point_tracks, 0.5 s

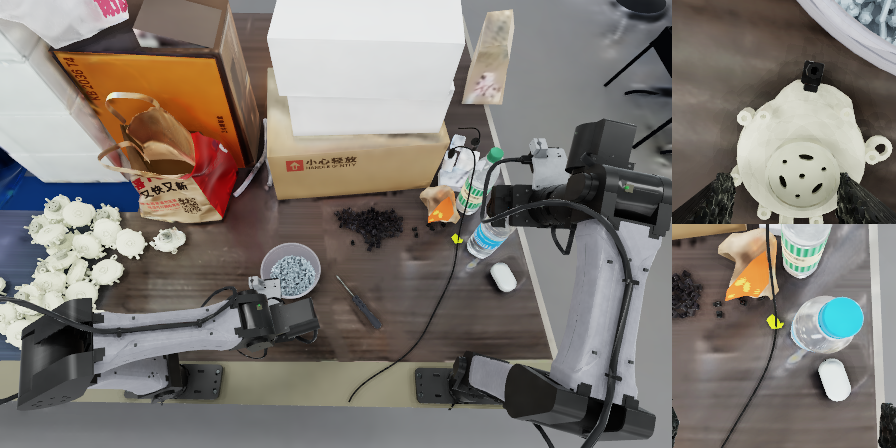R 323 -26 644, 0 2 100, 100 3 0, 94. L -141 224 800, -7 22 97, 99 -10 9, 48. Camera 858, 0 -45 -89
0: (558.8, 205.1, 0.524)
1: (485.1, 208.8, 0.643)
2: (548.8, 210.5, 0.644)
10: (265.8, 328.1, 0.683)
11: (287.7, 323.0, 0.803)
12: (256.7, 326.9, 0.797)

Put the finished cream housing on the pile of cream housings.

10: (267.7, 325.9, 0.686)
11: (290.7, 320.6, 0.806)
12: (260.0, 324.4, 0.801)
